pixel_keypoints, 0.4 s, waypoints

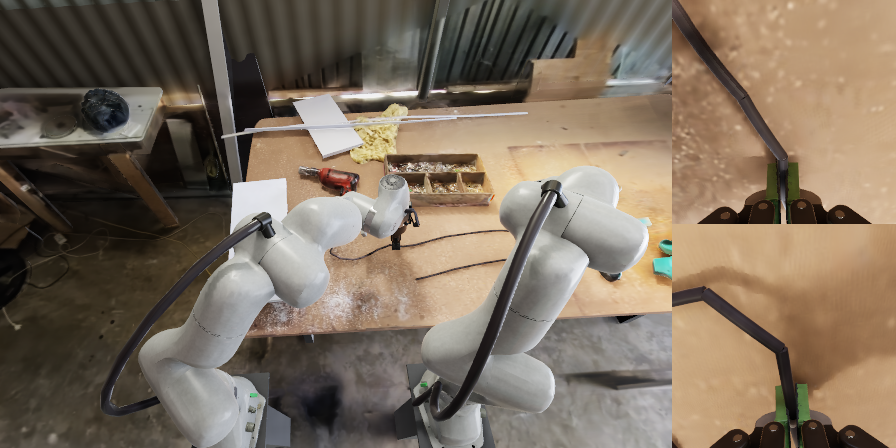R 629 118 1205, -23 54 81, 0 83 -55, 8. L 214 73 1245, 16 56 82, 7 -83 55, 7. Camera 1112, -3 -55 -84

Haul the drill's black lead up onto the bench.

R705525500679541505683560495 L559503500560521506560539496
